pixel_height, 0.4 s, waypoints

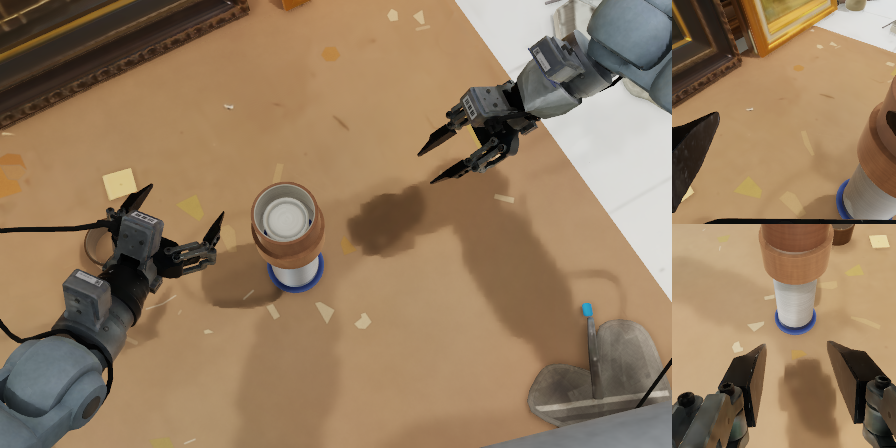R 126 922 382, -69 67 -27, -37 0 93, 42. L -191 914 332, 34 41 85, 93 0 -37, 101. Camera 1190, 0 95 31, 100 0 0

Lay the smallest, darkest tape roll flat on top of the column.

R431165268500500500501 L115212201481501509501
